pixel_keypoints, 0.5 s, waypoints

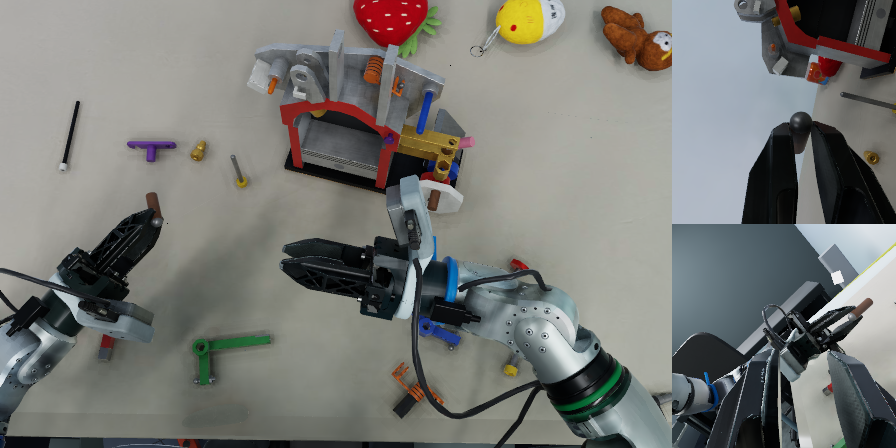R -35 31 493, -98 -21 -1, 8 -44 89, 29. L -190 -2 576, 64 -75 17, 24 41 88, 11. Camera 663, 0 -36 -93

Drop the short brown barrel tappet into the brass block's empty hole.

R594594498457571501464533493 L233623452347523429343524440
